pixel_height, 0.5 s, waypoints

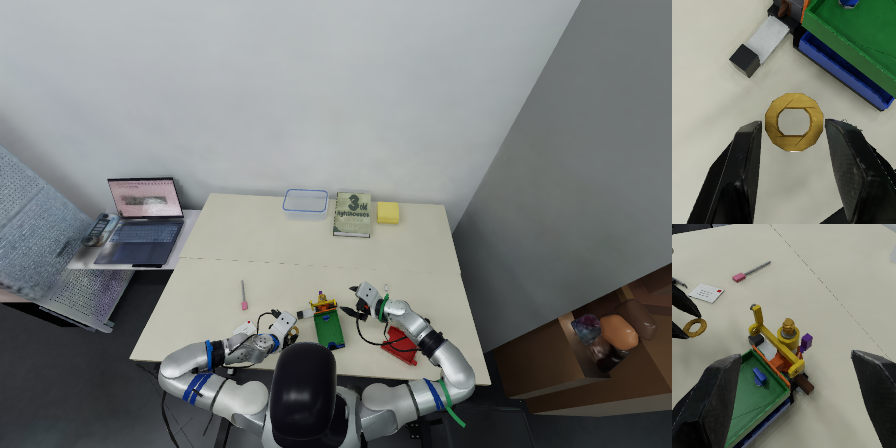R 18 811 344, -81 41 41, 45 0 89, 60. L -162 920 277, 35 80 49, 79 2 -61, 34. Camera 1021, -2 79 62, 100 2 0

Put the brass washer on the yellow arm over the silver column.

R350303196507500514501 L315295181499567511466
